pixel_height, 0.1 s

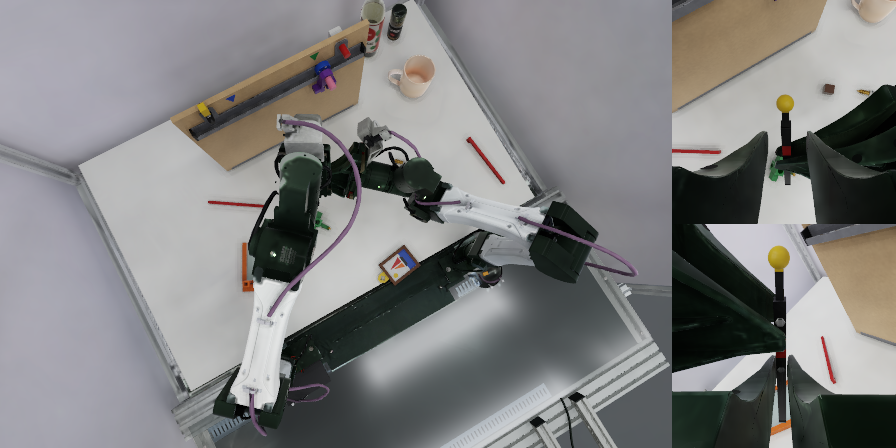R -37 686 183, -97 -15 19, 8 55 83, 8. L -42 645 201, 8 55 83, 100 -7 -5, 32. Camera 958, 1 99 12, 100 -1 0

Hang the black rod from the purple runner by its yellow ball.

R317176272500500500492 L311170325500500500499
